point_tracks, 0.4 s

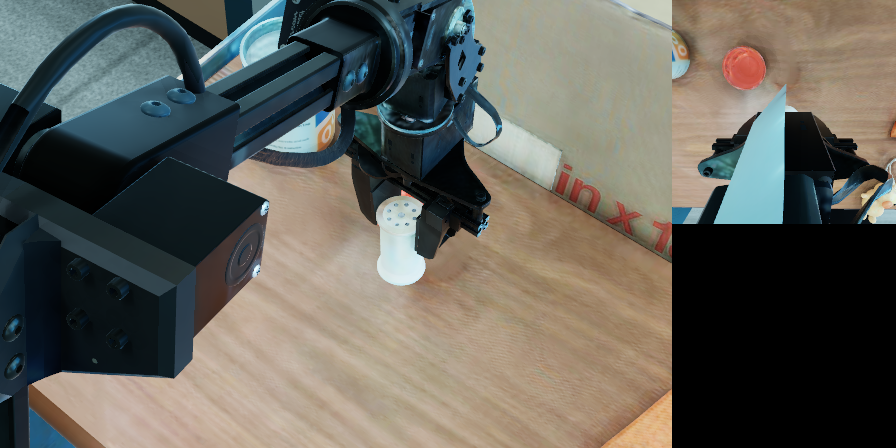R 42 -6 654, 2 58 81, 77 51 -39, 28. Camera 596, 0 -61 -79
0: (415.0, 72.2, 0.556)
1: (376.0, 193.8, 0.663)
2: (441.0, 235.3, 0.644)

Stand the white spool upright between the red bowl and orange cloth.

0: (518.8, 80.0, 0.564)
1: (470.4, 208.2, 0.667)
2: (519.7, 238.6, 0.653)
